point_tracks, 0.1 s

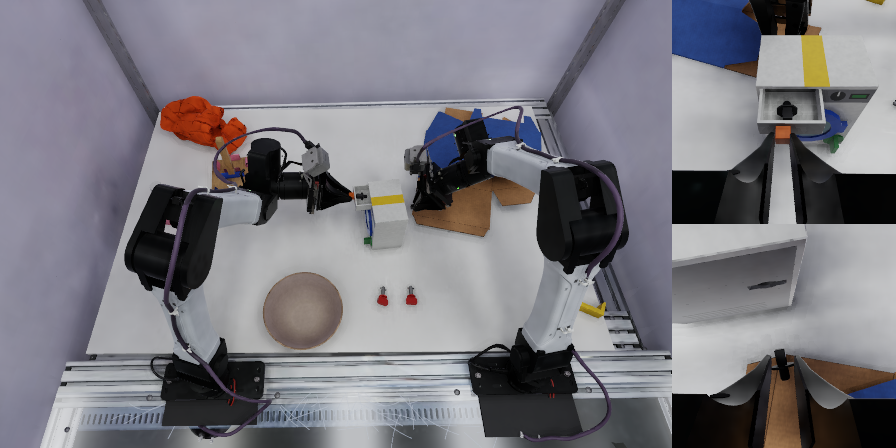R 193 -50 957, -73 29 62, 7 -86 50, 16. L 22 -64 881, 99 -3 16, 11 85 -51, 12. Camera 855, -2 -50 -86
0: (463.5, 185.3, 0.883)
1: (417.0, 209.5, 0.948)
2: (416.6, 196.7, 0.966)
10: (291.2, 195.8, 0.862)
11: (347.0, 200.7, 0.873)
12: (345.2, 188.8, 0.889)

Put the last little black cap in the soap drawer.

0: (469.9, 185.3, 0.867)
1: (422.2, 207.7, 0.935)
2: (422.0, 200.7, 0.945)
10: (291.1, 195.7, 0.862)
11: (346.6, 198.6, 0.876)
12: (345.5, 191.1, 0.886)
